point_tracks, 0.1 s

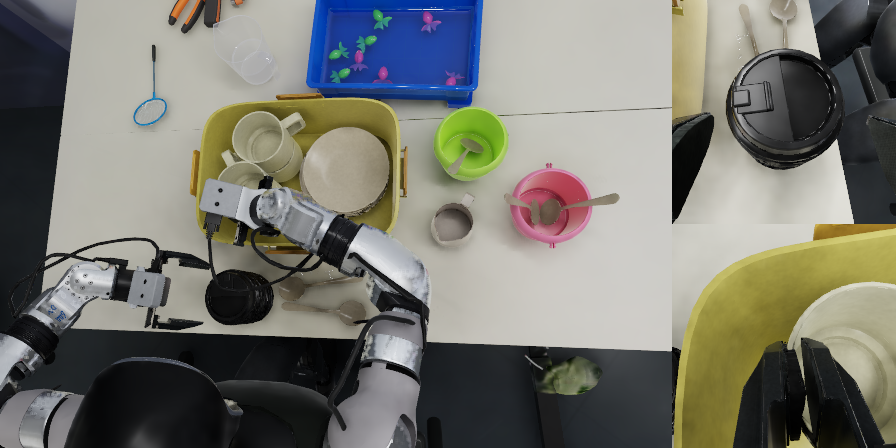R -169 -20 802, -61 1 79, 17 -97 14, 10. L -218 115 783, 87 19 45, -13 98 -15, 83. Camera 874, -18 -16 -97
0: (270.4, 209.7, 0.707)
1: (231.7, 220.7, 0.799)
2: (235.4, 203.0, 0.804)
10: (121.1, 285.4, 0.729)
11: (195.2, 327.5, 0.775)
12: (206.5, 263.6, 0.791)

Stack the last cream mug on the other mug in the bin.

0: (267.7, 210.1, 0.706)
1: (230.6, 218.8, 0.800)
2: (232.9, 207.0, 0.803)
10: (121.2, 285.3, 0.729)
11: (195.2, 327.6, 0.775)
12: (206.5, 263.5, 0.791)
